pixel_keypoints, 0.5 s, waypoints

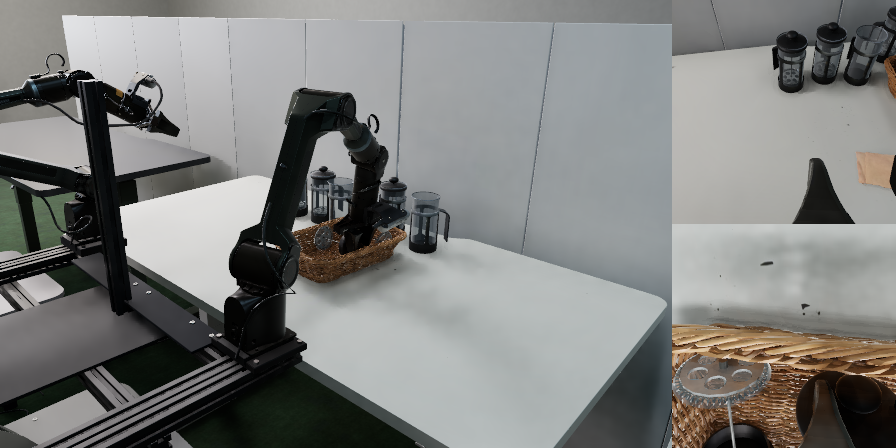R 53 47 1275, -8 85 52, -72 32 -62, 41. L -401 -229 1327, 68 32 66, 59 30 -75, 42. Camera 558, 1 -94 -35

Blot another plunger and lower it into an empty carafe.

R528467503526532493521536513 L289324500341362498330355502
